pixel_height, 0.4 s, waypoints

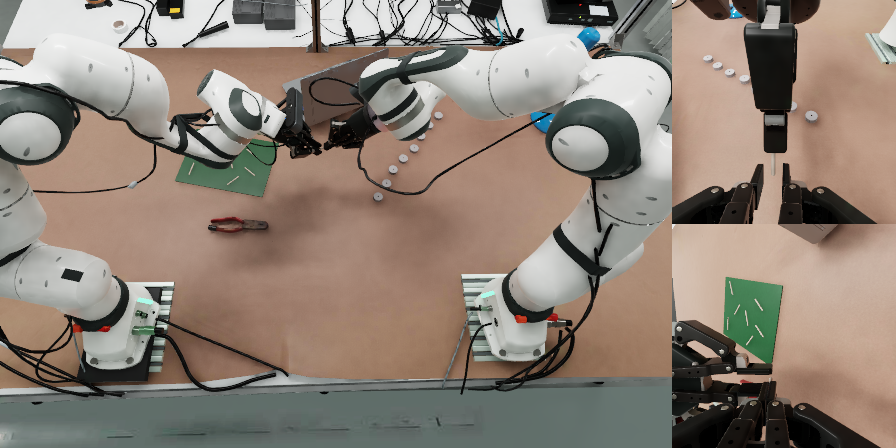R -6 894 636, -71 71 -1, 71 71 1, 3. L -39 911 637, 71 71 1, 2 -1 -100, 22. Camera 1076, 2 91 40, 100 -2 0

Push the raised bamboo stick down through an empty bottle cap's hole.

R352134199500500490497 L296147178496490510499
